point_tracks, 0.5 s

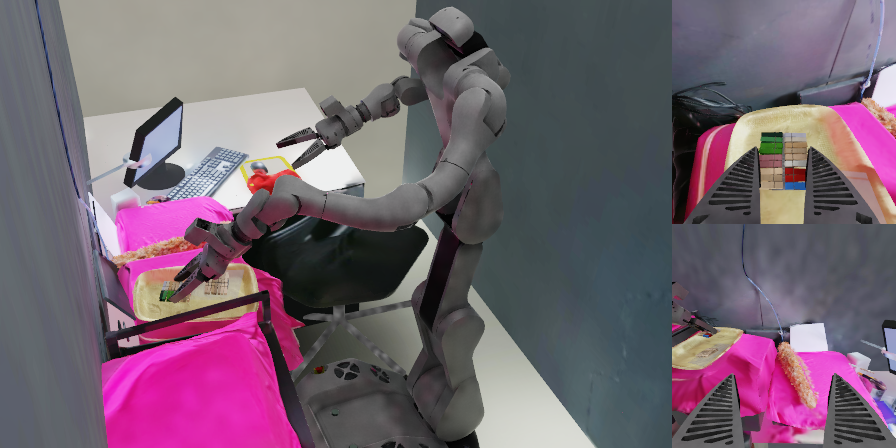R -142 -201 2187, -86 50 -9, -39 -53 75, 119. L -391 158 1855, -70 57 43, 0 -60 80, 63. Base. Camera 1276, 0 -83 -56
0: (323.0, 134.9, 2.199)
1: (295.6, 166.2, 2.135)
2: (279.4, 144.2, 2.240)
10: (207.9, 261.1, 1.803)
11: (180.3, 276.8, 1.888)
12: (174.8, 299.5, 1.822)
base: (0.000, 0.000, 0.000)

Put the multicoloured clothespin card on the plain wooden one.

0: (322.9, 134.9, 2.199)
1: (295.6, 166.3, 2.135)
2: (279.4, 144.3, 2.240)
10: (243.2, 248.6, 1.846)
11: (215.1, 257.5, 1.937)
12: (211.9, 282.2, 1.886)
